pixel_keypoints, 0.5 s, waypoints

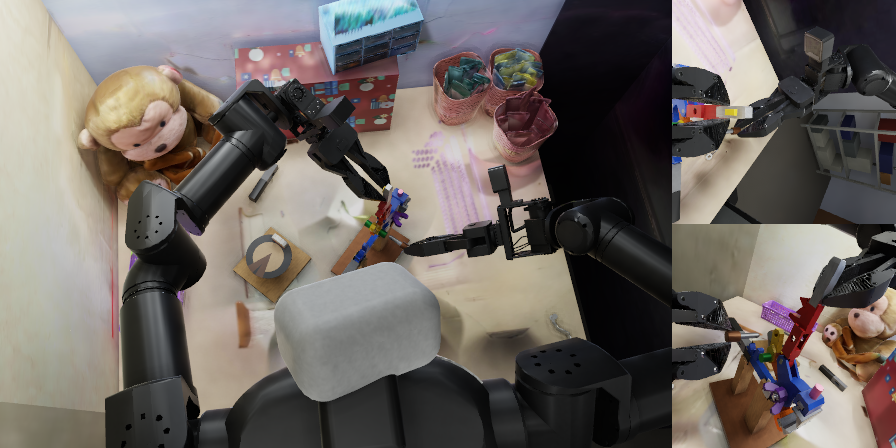R 149 50 1114, -89 17 42, 40 -16 90, 13. L 91 -58 1065, 71 64 30, -58 76 -29, 14. Camera 1266, -2 -35 -93

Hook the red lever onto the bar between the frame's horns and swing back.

R634524500573539506575536495 L487427494534484501540471492
